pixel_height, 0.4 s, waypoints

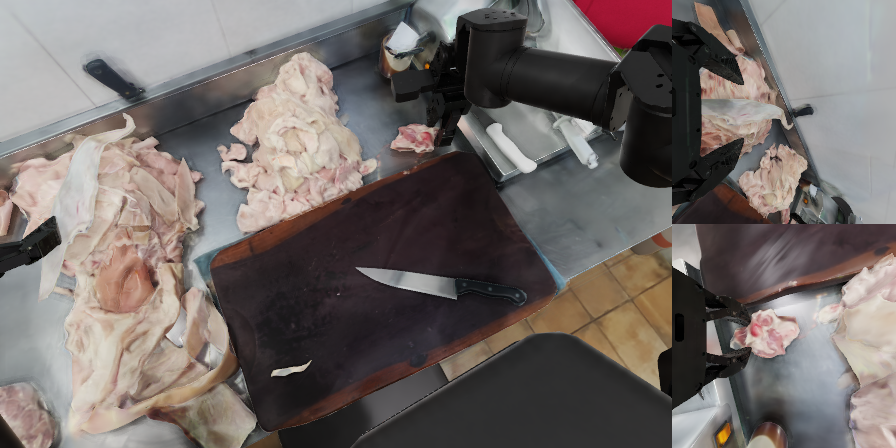R 228 790 516, 0 100 0, -18 0 98, 42. L -483 591 246, 9 60 80, 99 2 -13, 95. Camera 807, 0 94 35, 100 0 0

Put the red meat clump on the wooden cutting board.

R441113092500500500458 L035210216500500500500
